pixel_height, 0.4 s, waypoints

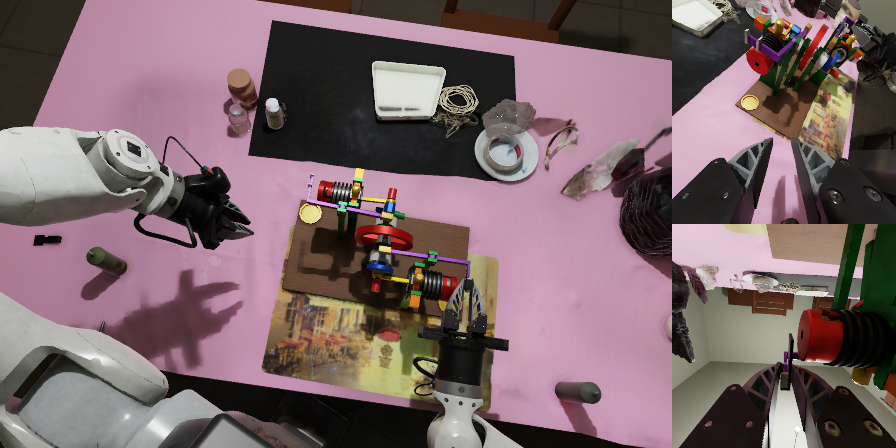R 225 771 151, 17 -7 98, -98 7 17, 11. L -166 779 261, 60 80 -6, 29 -29 -91, 22. Camera 960, 0 95 33, 100 0 0

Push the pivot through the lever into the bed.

R467287189500500500489 L211277087469458512499
